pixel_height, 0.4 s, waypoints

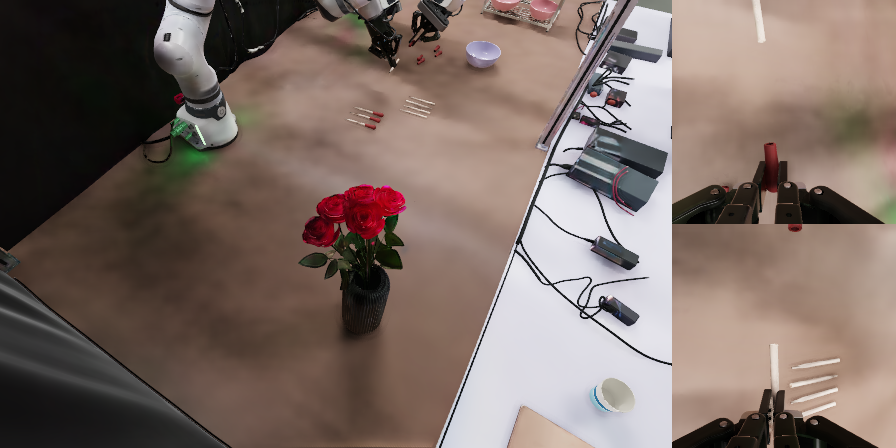R 202 759 1216, 45 86 -25, 78 -51 -35, 5. L 293 753 1353, -48 86 17, -71 -49 51, 12. Camera 869, 0 83 56, 100 0 0

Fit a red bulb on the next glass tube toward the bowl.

R394058122502509495495 L406048117507490505488
